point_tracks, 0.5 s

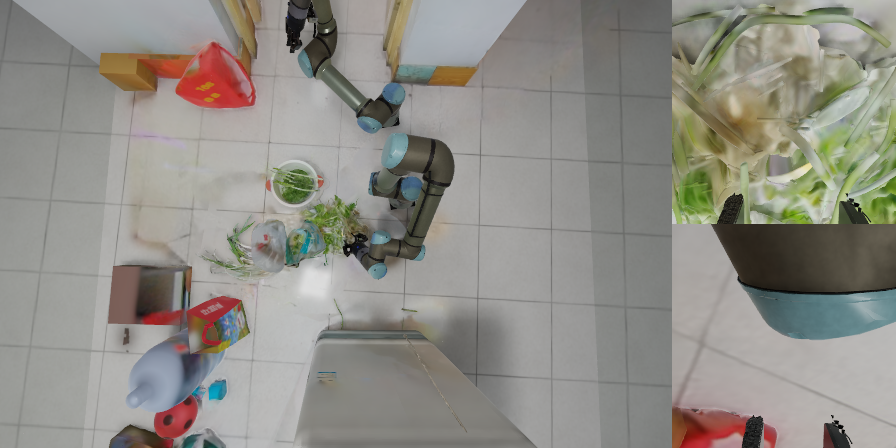R -206 -808 1172, -32 19 93, 37 93 -6, 32. L 68 75 1333, -36 -38 85, -76 64 -3, 49. Camera 1446, 0 -7 -100
0: (295.4, 23.0, 1.061)
1: (288.8, 41.9, 1.174)
2: (292.9, 52.1, 1.171)
10: (359.2, 249.3, 1.231)
11: (344.0, 242.8, 1.332)
12: (354.2, 234.2, 1.334)

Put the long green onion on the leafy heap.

0: (295.4, 23.0, 1.061)
1: (288.8, 41.9, 1.174)
2: (292.8, 52.0, 1.171)
10: (351.5, 290.3, 1.193)
11: (341.7, 285.2, 1.310)
12: (351.1, 275.5, 1.310)
